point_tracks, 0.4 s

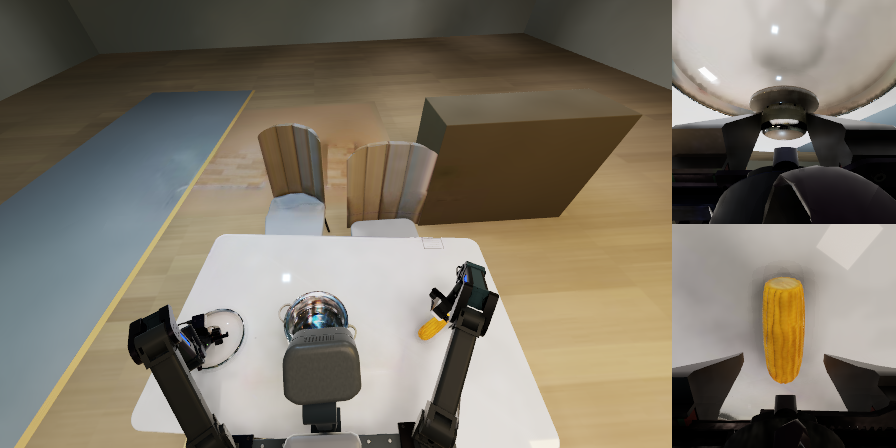R 416 367 1031, -27 80 53, 56 58 -59, 85. L -493 434 1029, -16 5 99, -96 21 -16, 43. Camera 1088, -3 -69 -72
0: (457.3, 297.3, 0.967)
1: (431.2, 306.9, 1.062)
2: (452.5, 328.0, 1.000)
10: (199.7, 346.8, 0.910)
11: (202.1, 336.6, 1.024)
12: (218.9, 332.1, 1.034)

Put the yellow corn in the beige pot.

0: (456.5, 298.7, 0.967)
1: (429.9, 308.6, 1.059)
2: (451.1, 329.9, 0.997)
10: (200.3, 348.1, 0.911)
11: (199.0, 338.6, 1.023)
12: (224.1, 332.0, 1.037)
